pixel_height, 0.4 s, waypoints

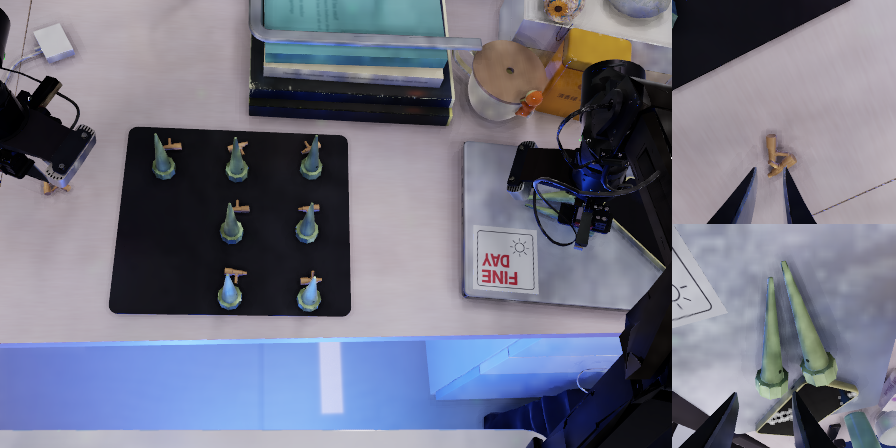R 411 773 355, 28 96 -2, 32 -7 95, 36. L -277 810 393, 25 96 -12, -41 -1 -91, 18. Camera 849, 10 92 38, 99 -11 0

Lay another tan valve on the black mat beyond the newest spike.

R575219037502503477499 L065185008505499510499
